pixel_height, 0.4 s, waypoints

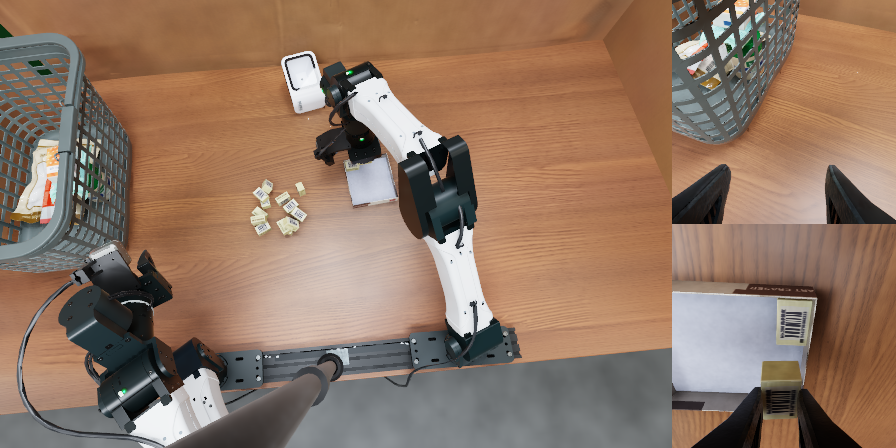R 56 765 419, 16 99 3, -20 0 98, 19. L -360 631 137, -40 50 77, 89 0 46, 52. Camera 824, -1 95 32, 100 1 0

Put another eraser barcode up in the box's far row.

R368156058499503501493 L132265193500500500501
